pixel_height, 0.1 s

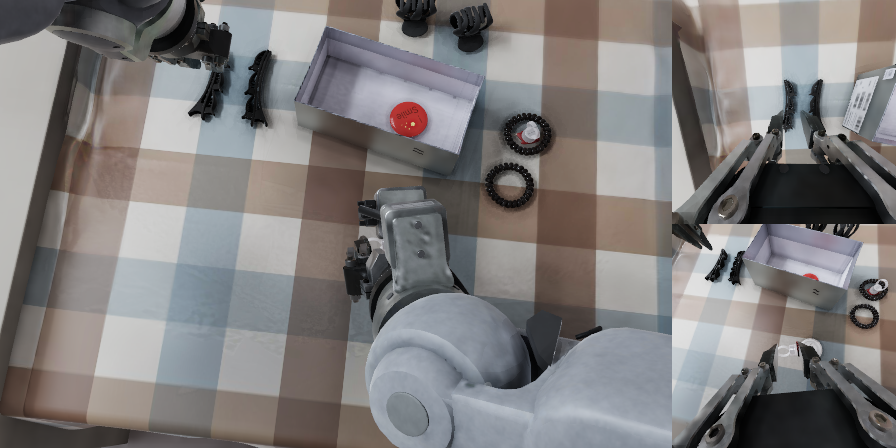R 38 678 161, -9 87 49, 99 1 16, 31. L -148 687 362, 4 97 24, 99 0 -16, 24. Camera 745, -1 97 25, 100 1 0

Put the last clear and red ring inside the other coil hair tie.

R446208061501501499491 L209066057500500500499
